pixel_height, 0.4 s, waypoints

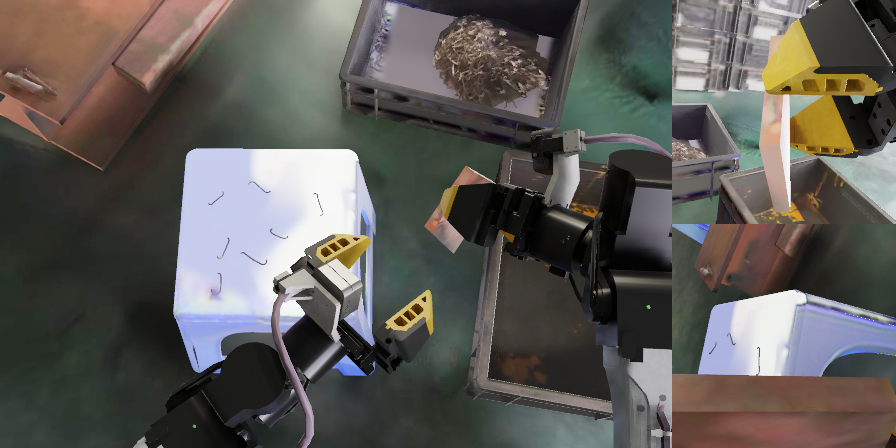R 123 747 291, -73 44 52, 61 77 20, 72. L 35 740 213, 72 -3 69, 66 -25 -71, 86. Camera 1102, -2 94 34, 100 3 0

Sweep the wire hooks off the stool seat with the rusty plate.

R470202375506496504459 L408256357499502497499
